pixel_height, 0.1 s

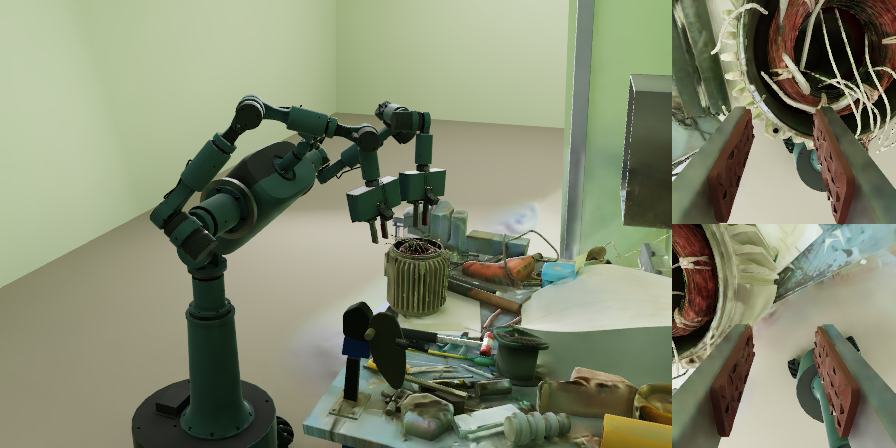R 116 655 1698, 15 99 0, -75 12 -65, 27. L 237 653 1807, -1 99 -14, -75 -10 -65, 27. Base. Camera 884, 0 34 94, 100 0 0

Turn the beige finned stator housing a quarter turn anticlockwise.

R380236230500500500499 L421222231500500500499 B510502500
